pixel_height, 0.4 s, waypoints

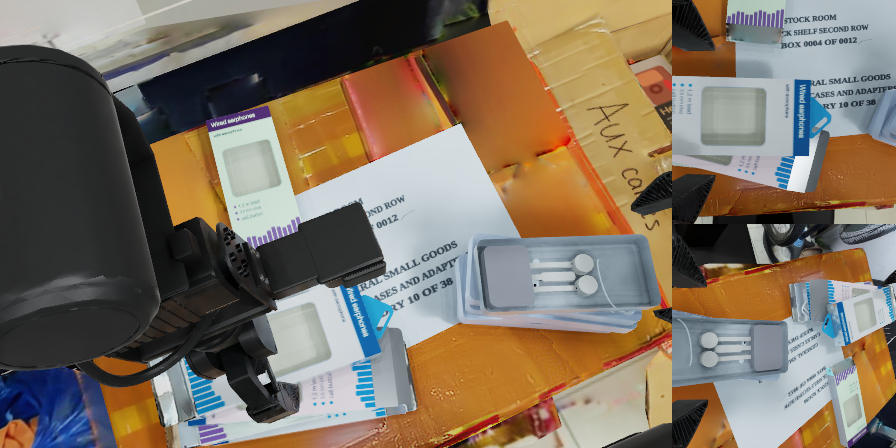R 277 547 174, -64 77 -2, -4 0 100, 95. L -60 576 106, 17 98 6, 35 0 -94, 103. Camera 698, 0 94 35, 100 0 0

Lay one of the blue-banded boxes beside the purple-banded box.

R638257150500500500499 L281347085500503501499
